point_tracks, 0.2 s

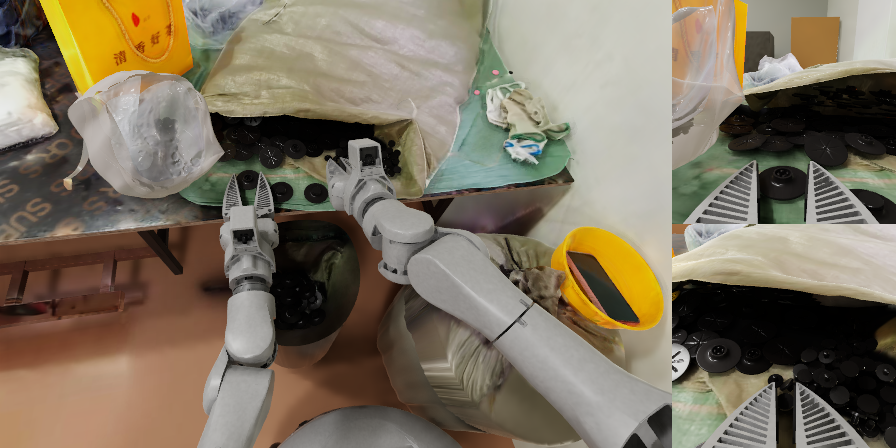R 3 -128 734, -26 -46 85, 96 -17 21, 14. L -180 -88 703, -17 -78 60, 98 -9 16, 43. Camera 601, 10 -48 -87
0: (354.6, 184.5, 0.632)
1: (329.4, 165.4, 0.731)
2: (344.9, 163.3, 0.738)
10: (249.4, 227.3, 0.631)
11: (263.9, 180.0, 0.708)
12: (232.3, 182.3, 0.698)

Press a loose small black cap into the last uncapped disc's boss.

0: (353.6, 184.9, 0.631)
1: (329.5, 165.8, 0.730)
2: (343.2, 163.8, 0.737)
10: (249.3, 227.2, 0.631)
11: (261.4, 180.1, 0.708)
12: (234.4, 182.1, 0.699)
